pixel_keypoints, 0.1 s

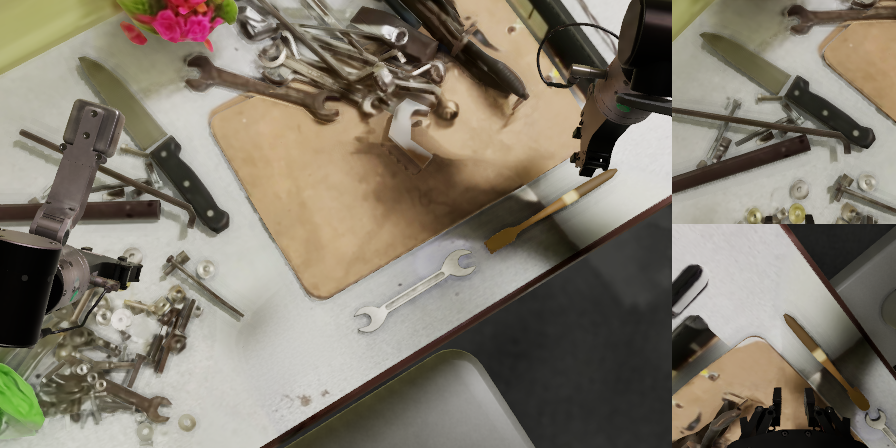R 267 -86 903, 0 24 97, -17 96 -24, 22. L -250 39 891, 0 -5 100, 97 26 1, 32. Camera 941, 0 -25 -97

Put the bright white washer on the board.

R796301501760338502754396500 L234548504293557503247534504
